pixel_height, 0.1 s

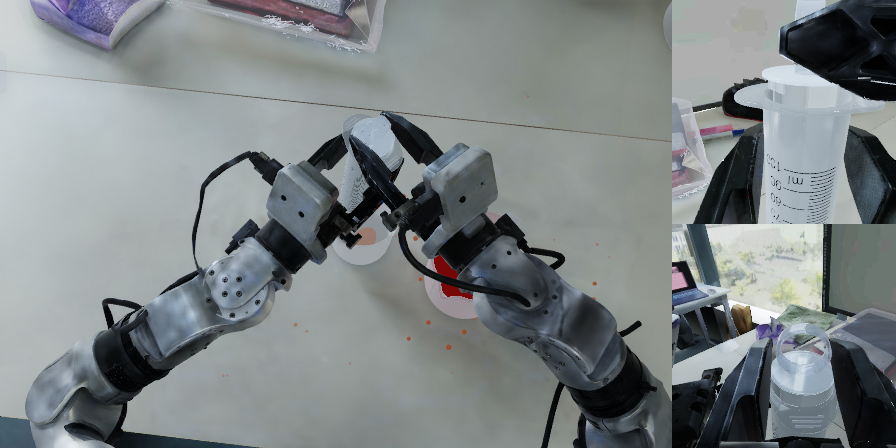R 33 651 278, -62 -3 78, 78 8 62, 29. L 35 701 283, 68 -5 73, 73 1 -68, 38. Camera 925, 0 96 29, 100 0 0

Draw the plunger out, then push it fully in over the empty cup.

R373138263496499496471 L376147234502500497490
